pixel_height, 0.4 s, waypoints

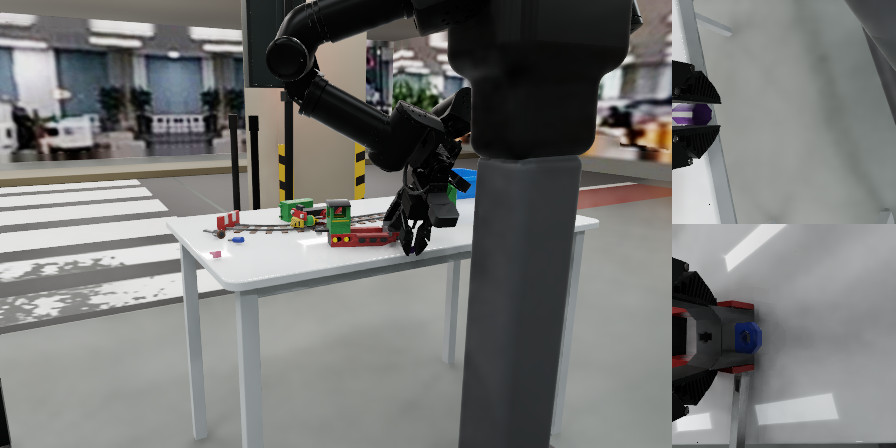R 146 296 1241, -51 86 -8, 18 1 -98, 48. L 177 320 1100, -8 90 42, -98 0 -17, 18. Camera 344, 0 23 97, 100 0 0

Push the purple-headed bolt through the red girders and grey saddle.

R393225048498500500455 L413248026503500500482
